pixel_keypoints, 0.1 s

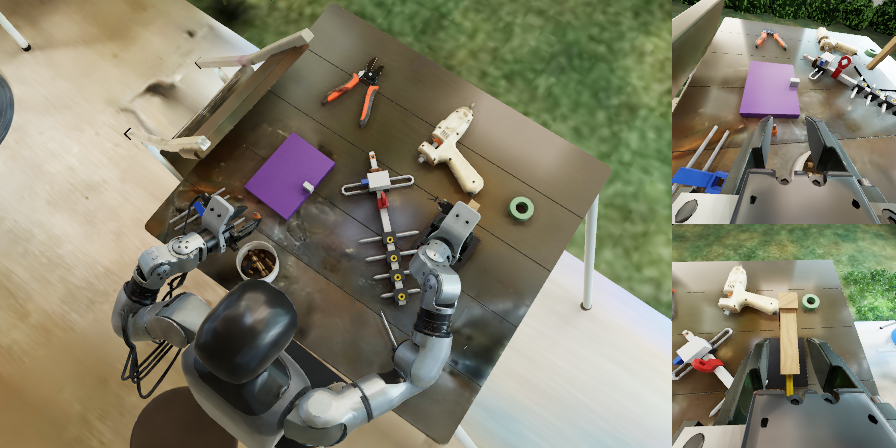R 239 6 1130, 47 -38 79, 78 59 -18, 41. L -176 -17 1198, 65 -44 62, 72 60 -34, 37. Camera 1237, -1 -29 -96

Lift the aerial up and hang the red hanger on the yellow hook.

R600543475607487478636518476 L345529508402503501388482502
